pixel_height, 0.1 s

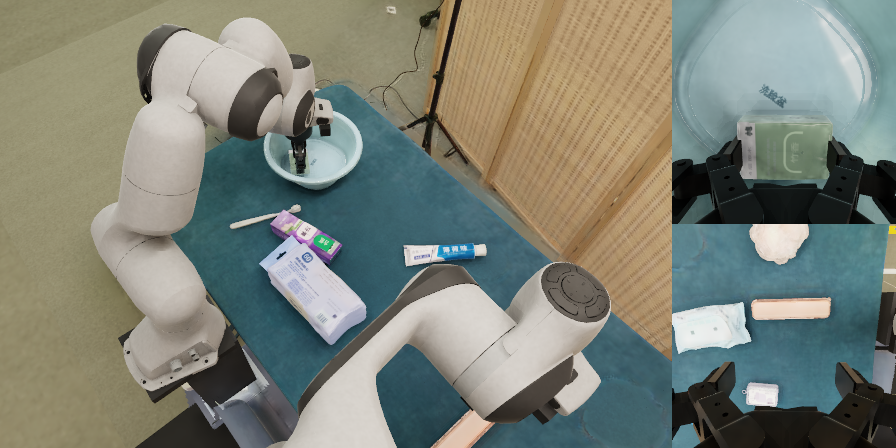R 241 787 213, 2 100 0, -79 2 -61, 85. L -104 1075 887, -4 100 -2, 14 -2 -99, 65. Camera 1109, 0 85 53, 100 0 0

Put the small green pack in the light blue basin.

L301159029503501496460
